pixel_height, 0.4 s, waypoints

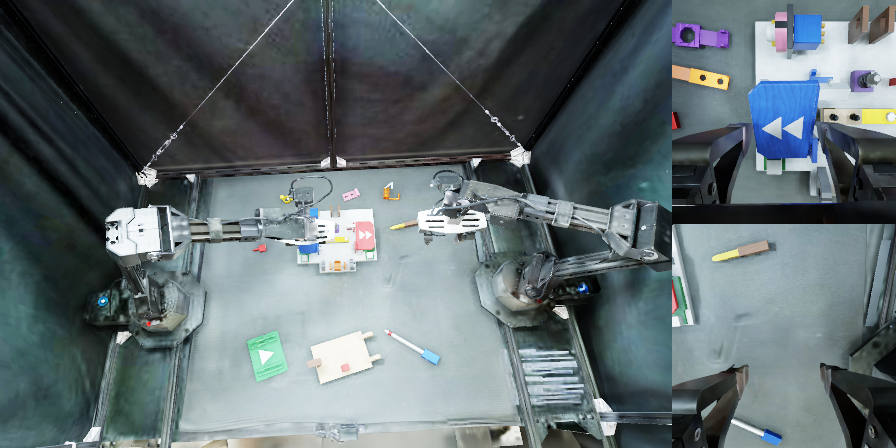R 247 884 377, 0 100 0, 100 0 1, 62. L -99 970 429, -3 93 36, 100 1 5, 52. Camera 1036, -2 90 43, 100 2 0

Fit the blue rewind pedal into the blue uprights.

R442241153500500500501 L308235064483499497494
